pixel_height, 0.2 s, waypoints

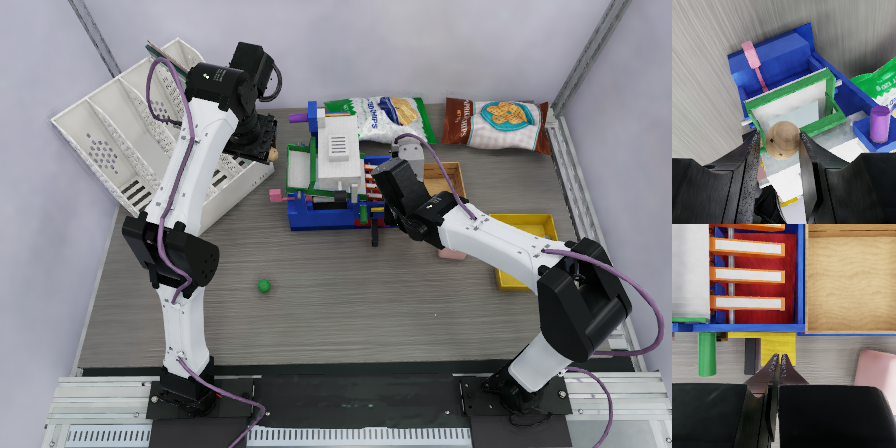R 111 826 503, -2 68 74, 100 2 2, 0. L -150 703 556, -10 94 33, 22 -30 93, 29. Camera 964, -2 87 49, 100 2 0

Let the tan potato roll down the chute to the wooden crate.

R397208137500500500500 L285148256500496499471
